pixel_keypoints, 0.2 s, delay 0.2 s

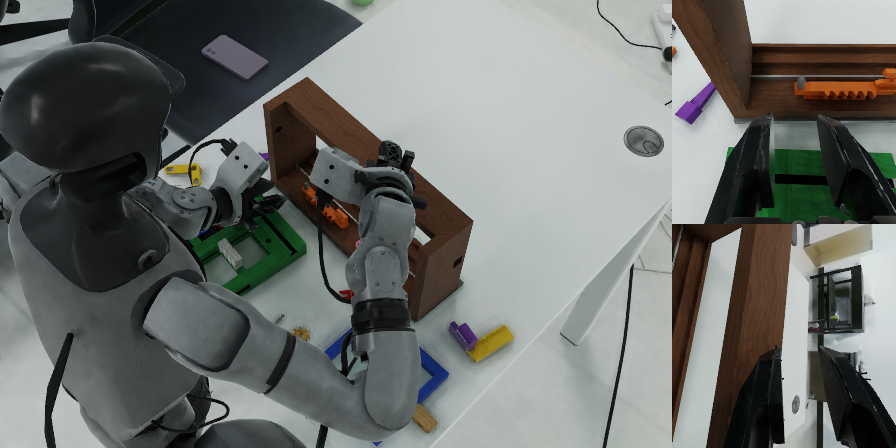R 63 -87 1061, 4 -52 85, 30 -81 -51, 24. L -89 -45 1216, 66 -19 73, 65 63 -43, 28. Camera 1054, 0 -55 -84

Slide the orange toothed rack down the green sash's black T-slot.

R550468500544421501556374499 L387477498460469497437436498
